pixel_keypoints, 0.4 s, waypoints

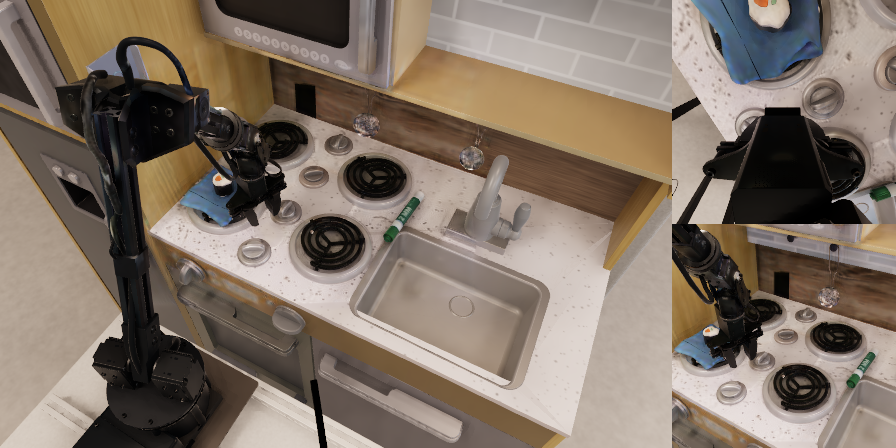R -117 -19 797, 2 58 81, 78 -51 35, 27. Camera 644, -1 -63 -78

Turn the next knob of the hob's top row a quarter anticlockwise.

R433382532426459541457465512
